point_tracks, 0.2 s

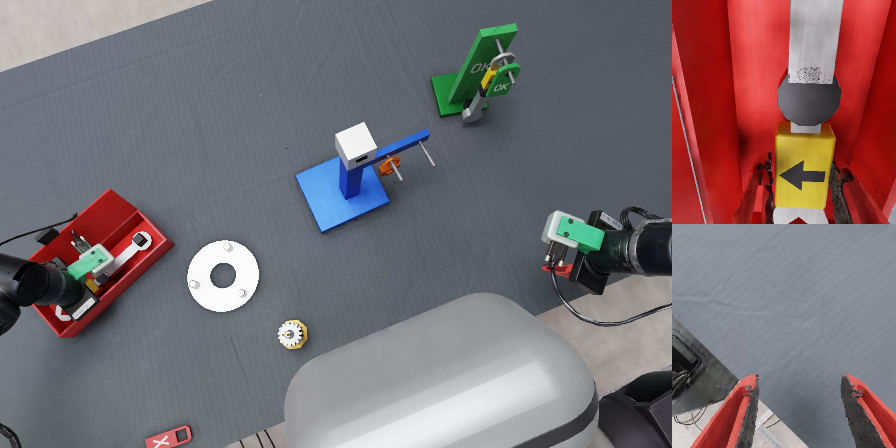R 332 47 722, -34 6 94, 40 -89 21, 40. L -466 127 877, -7 21 98, 72 69 -10, 28. Camera 919, 0 -22 -97
0: (625.0, 254.7, 0.609)
1: (547.0, 272.5, 0.716)
2: (558.9, 237.3, 0.728)
10: (51.5, 287.5, 0.760)
11: (93.9, 301.4, 0.875)
12: (76.7, 283.4, 0.879)

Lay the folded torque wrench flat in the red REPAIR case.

0: (625.0, 254.8, 0.609)
1: (547.0, 272.7, 0.715)
2: (558.9, 237.3, 0.728)
10: (56.4, 287.5, 0.772)
11: (92.4, 295.9, 0.888)
12: (85.3, 288.5, 0.890)
